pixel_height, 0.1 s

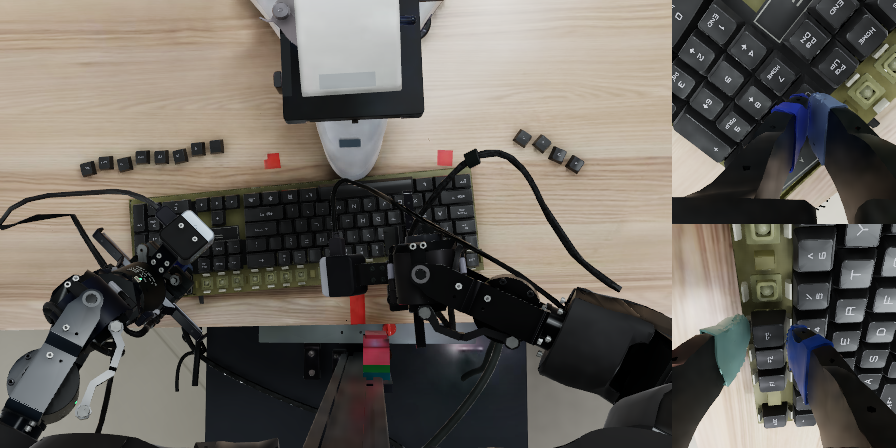R 53 812 7, -2 100 4, -8 -4 100, 21. L -218 814 4, 19 96 21, 71 1 -71, 0. Camera 853, -4 100 7, 100 4 0

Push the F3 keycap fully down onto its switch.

R408266049500500500499 L183268039498500501500
